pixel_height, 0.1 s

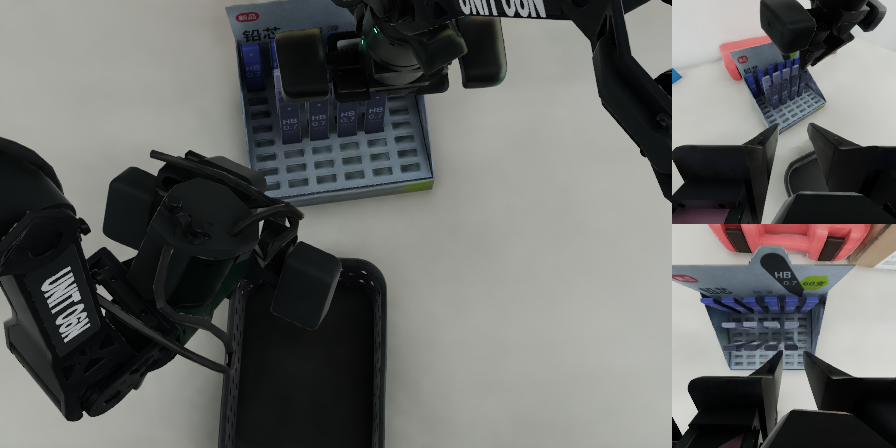R 48 711 448, -5 95 30, 99 0 14, 24. L -56 702 321, 35 57 74, 90 0 -43, 32. Camera 838, 1 92 40, 100 -1 0

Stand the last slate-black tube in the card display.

R400073160500500500509 L260206136500500500501
